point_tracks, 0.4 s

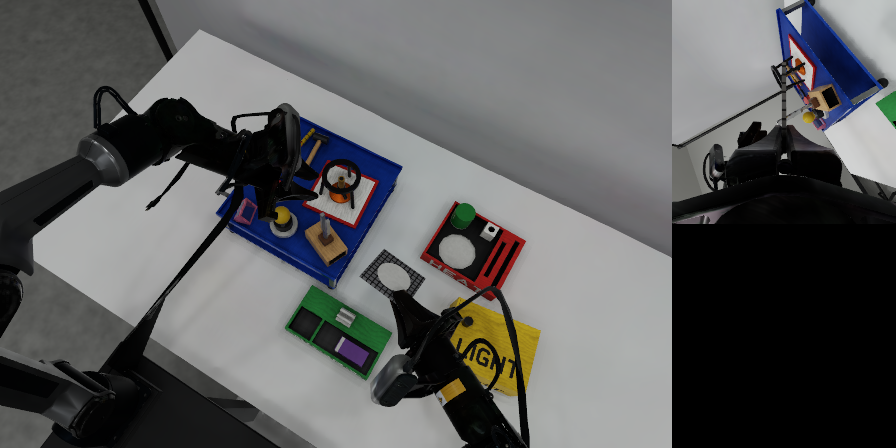R 94 112 625, -42 -72 55, -32 69 65, 4. L -41 -59 647, 71 23 67, 1 -95 31, 26. Camera 835, 0 -39 -92
0: (447.2, 376.8, 0.558)
1: (404.1, 296.4, 0.617)
2: (397.3, 305.7, 0.632)
10: (240.4, 158.7, 0.567)
11: (309.2, 171.0, 0.654)
12: (308.3, 199.3, 0.640)

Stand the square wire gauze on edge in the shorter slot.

0: (454.7, 372.9, 0.564)
1: (421.9, 290.7, 0.627)
2: (413.7, 298.0, 0.639)
10: (249.4, 149.8, 0.626)
11: (309.6, 162.4, 0.716)
12: (310.3, 187.4, 0.700)
